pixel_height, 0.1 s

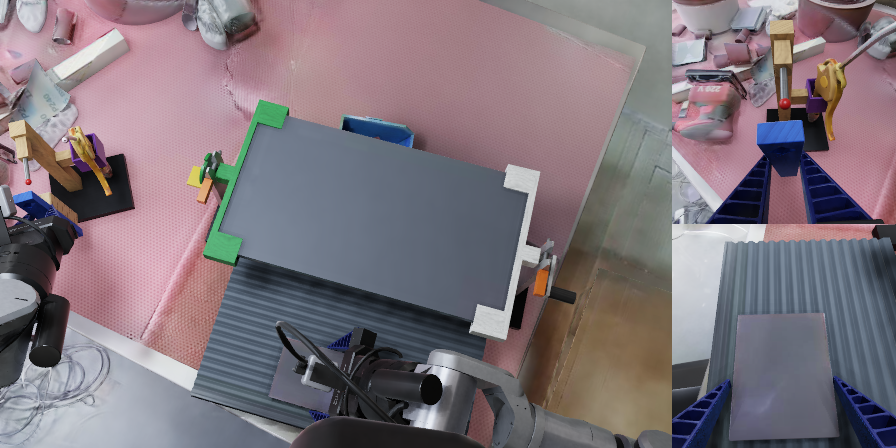R -21 1040 88, -60 78 16, 27 1 96, 103. L -450 919 328, -22 58 78, 96 -1 28, 28. Camera 1105, 0 95 32, 100 0 0

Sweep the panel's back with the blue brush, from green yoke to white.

R323379084500500500501 L039213208498494492472
